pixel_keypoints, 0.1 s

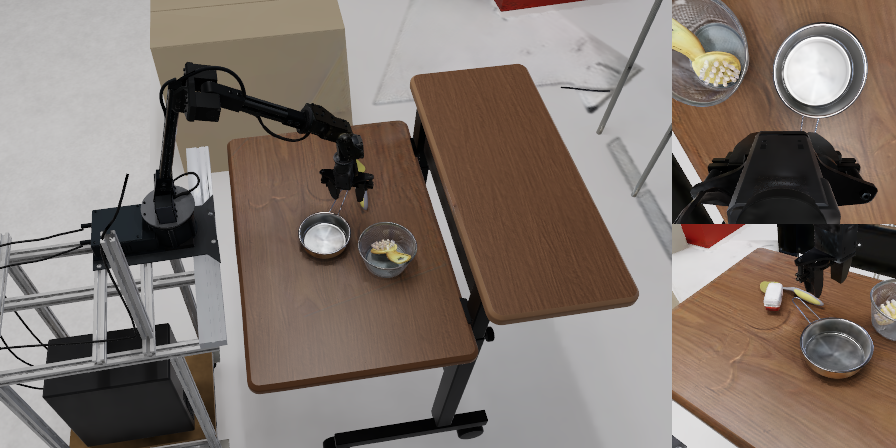R 24 -60 1297, 8 65 76, -97 -12 20, 38. Camera 1091, 0 -60 -80

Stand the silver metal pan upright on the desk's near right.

R504391515519459517490447519
